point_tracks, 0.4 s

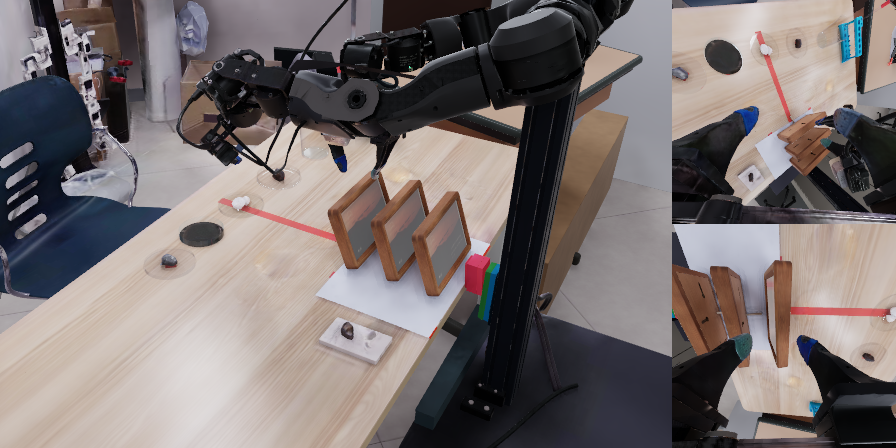R 41 -92 1289, -1 92 39, -87 -20 44, 56. L -131 -147 1223, 10 29 95, 68 -72 15, 94. Camera 794, 2 -83 -56
0: (360.6, 105.7, 1.242)
1: (378.4, 175.8, 1.272)
2: (340.3, 168.6, 1.306)
10: (242.4, 105.0, 1.109)
11: (281.9, 113.4, 1.231)
12: (234.4, 160.8, 1.214)

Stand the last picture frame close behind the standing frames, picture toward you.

0: (378.6, 79.0, 1.254)
1: (401.8, 152.6, 1.267)
2: (344.1, 141.7, 1.317)
10: (242.4, 105.0, 1.109)
11: (281.8, 113.5, 1.231)
12: (234.3, 160.8, 1.214)
